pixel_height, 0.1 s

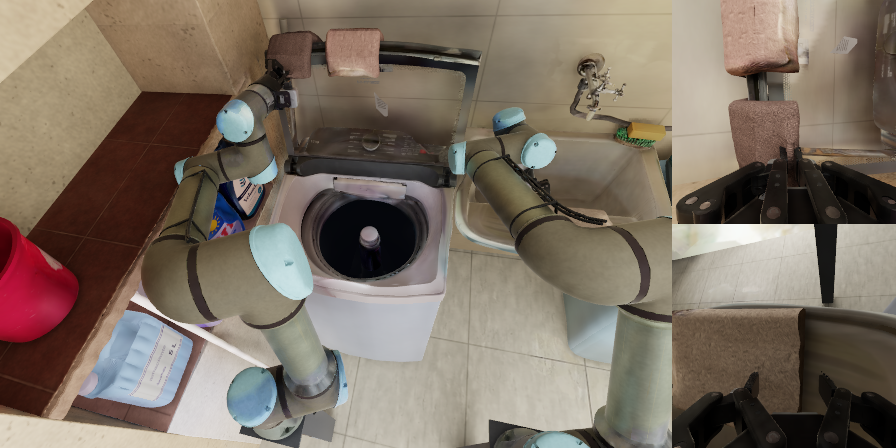R 443 938 605, 28 88 -37, -94 34 8, 71. L -214 578 872, 20 31 93, -7 95 -30, 10. Camera 1047, -11 83 55, 99 13 0

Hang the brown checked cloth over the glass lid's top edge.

R525214109500500500499 L285076468500500500491
